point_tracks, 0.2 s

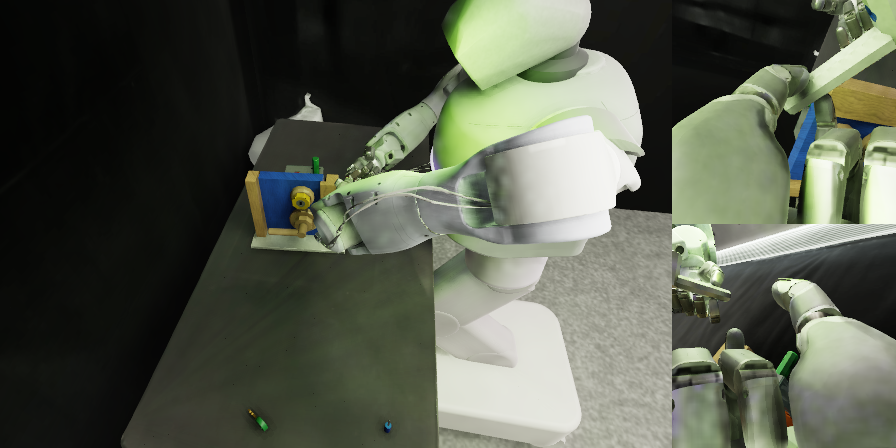R 75 -160 1015, 8 0 -100, 41 -91 4, 42, tips -54 -65 201, -52 -116 200, -29 -73 101, -9 -76 96, 11 -84 87. L 19 -80 852, 42 -53 74, -49 55 67, 15, tips -42 84 192, -43 108 193, -23 80 98, -2 81 92, 15 86 84. Camera 826, 0 -70 -72
0: (358.3, 169.2, 1.135)
1: (359.9, 173.5, 1.014)
2: (369.7, 151.9, 1.017)
3: (-0.054, -0.065, 0.201)
4: (-0.052, -0.116, 0.200)
5: (-0.029, -0.073, 0.101)
6: (-0.009, -0.076, 0.096)
7: (0.011, -0.084, 0.087)
10: (319.6, 215.4, 0.764)
11: (340.6, 192.4, 0.864)
12: (348.7, 182.5, 0.840)
13: (-0.042, 0.084, 0.192)
14: (-0.043, 0.108, 0.193)
15: (-0.023, 0.080, 0.098)
16: (-0.002, 0.081, 0.092)
17: (0.015, 0.086, 0.084)

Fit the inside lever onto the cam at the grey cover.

0: (360.0, 170.9, 1.131)
1: (362.1, 174.1, 1.009)
2: (371.1, 152.4, 1.013)
4: (-0.052, -0.117, 0.200)
10: (321.3, 212.8, 0.769)
11: (343.4, 186.3, 0.862)
12: (348.0, 180.7, 0.848)
13: (-0.042, 0.084, 0.193)
